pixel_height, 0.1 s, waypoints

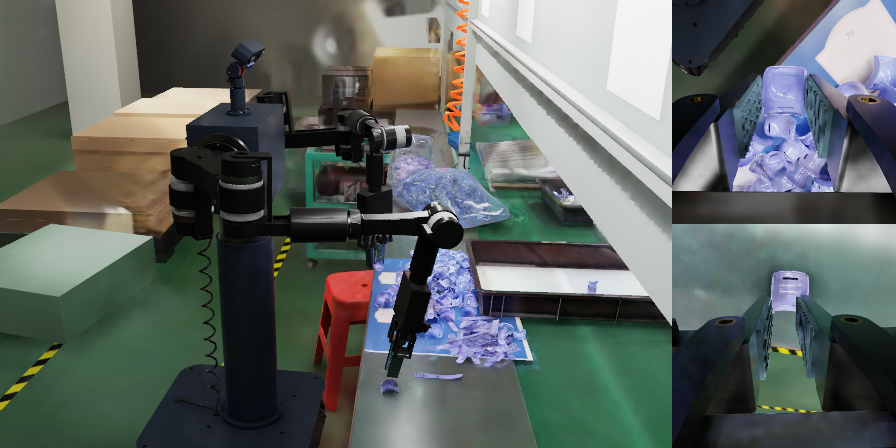R 120 798 1300, -22 98 0, 10 2 -99, 16. L 109 769 1809, 3 100 3, 79 -4 61, 28. Base. Camera 856, 0 34 94, 100 0 0

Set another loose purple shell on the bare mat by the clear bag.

R393367058500500500502 L376260088500500500490 B500500499
